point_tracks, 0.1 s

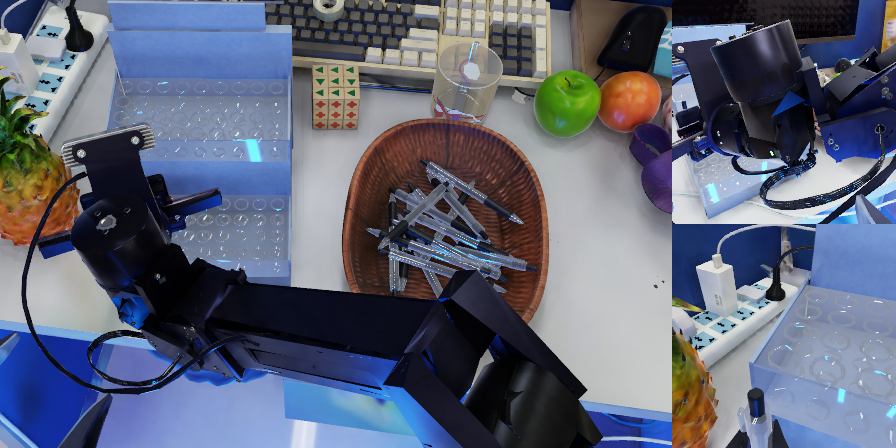R -216 -49 742, -36 -62 70, 93 -28 22, 9. L -216 115 560, 52 -69 50, 85 46 -25, 88. Camera 724, 4 -55 -83
0: (141.0, 253.1, 0.658)
1: (105.9, 179.4, 0.739)
2: (134.4, 171.6, 0.745)
10: (-75.6, 517.5, 0.500)
11: (106.2, 413.4, 0.546)
12: (-1.4, 340.8, 0.573)

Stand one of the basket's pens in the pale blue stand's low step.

0: (142.4, 253.2, 0.660)
1: (100.7, 182.6, 0.740)
2: (141.0, 171.2, 0.749)
10: (-75.6, 517.4, 0.499)
11: (106.2, 413.3, 0.546)
12: (-1.5, 340.7, 0.573)
